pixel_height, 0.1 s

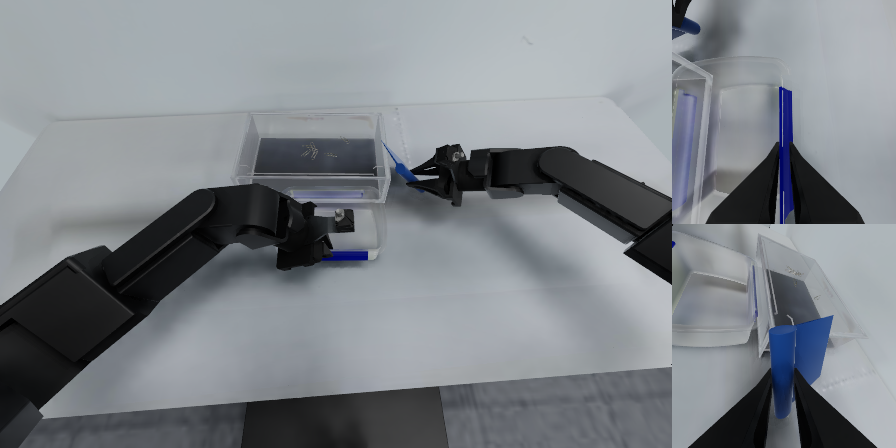R 159 436 361, -79 50 36, 18 -37 91, 23. L -17 449 204, 53 85 7, 0 8 -100, 11. Base. Camera 512, 0 86 50, 100 0 0

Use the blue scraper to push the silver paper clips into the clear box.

R418174089501489490477 L327251063500500500495 B500500500
